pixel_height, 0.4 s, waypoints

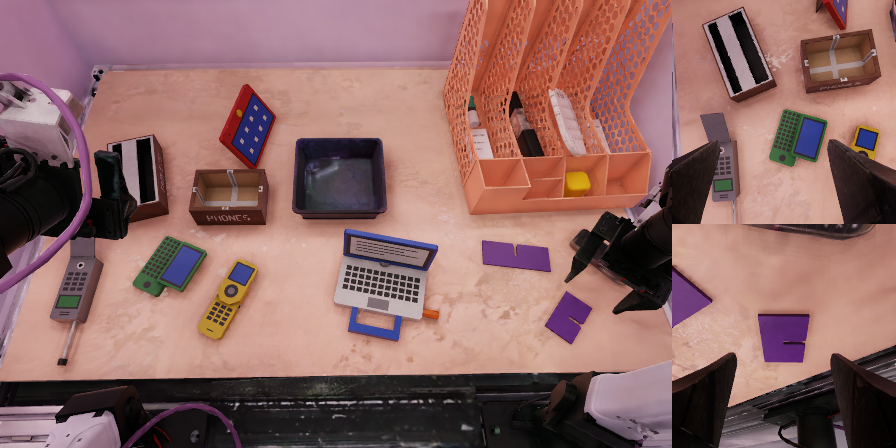R 425 644 233, 0 100 1, 76 0 -65, 75. L -310 456 288, 4 58 81, 99 9 -11, 88. Camera 701, 0 88 48, 100 0 0

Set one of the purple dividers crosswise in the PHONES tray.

R593292048498500501499
